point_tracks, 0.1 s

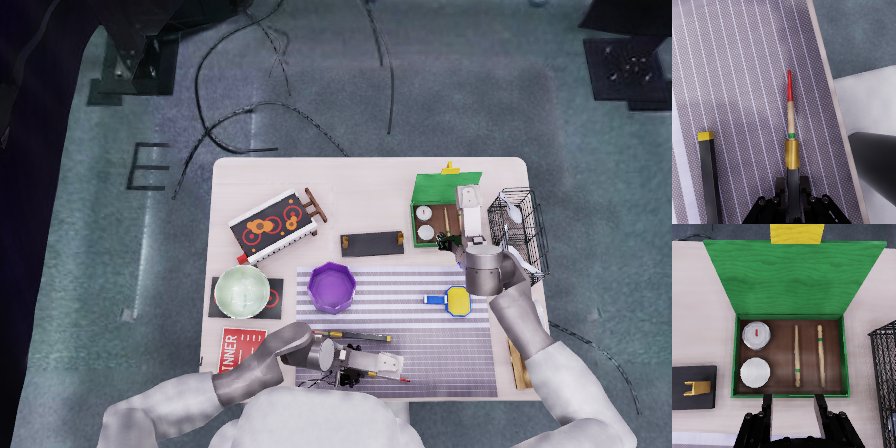R 265 28 1265, -3 -22 98, 100 -4 3, 39. L 54 323 1229, 41 39 82, -19 92 -34, 13. Camera 1281, 1 -35 -94
0: (466.3, 250.3, 1.148)
1: (439.5, 237.0, 1.264)
2: (465.3, 236.0, 1.266)
10: (338.7, 359.9, 1.130)
11: (359.3, 377.8, 1.223)
12: (362.0, 362.7, 1.235)

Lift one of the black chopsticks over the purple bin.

0: (466.3, 250.2, 1.148)
1: (439.4, 236.9, 1.264)
2: (465.5, 235.9, 1.266)
10: (338.7, 359.9, 1.130)
11: (359.9, 374.8, 1.226)
12: (361.5, 365.7, 1.232)
